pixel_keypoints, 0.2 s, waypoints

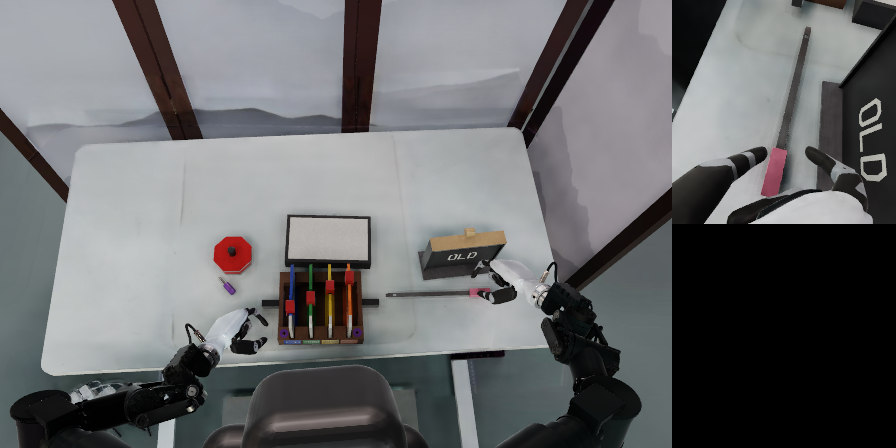R 323 139 1291, -66 42 62, -25 -91 35, 33, tips -31 129 184, -36 177 193, -34 130 137, -57 132 135, -75 133 133. L -156 236 1244, 82 24 52, -2 -90 44, 25, tips 48 128 182, 54 169 189, 48 129 136, 70 131 131, 89 132 128. Camera 1275, 2 -43 -90

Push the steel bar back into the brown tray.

R701576511655615510650578512t500501500i500499500 L379648500430647499429673501t500500500i500500500l500500500
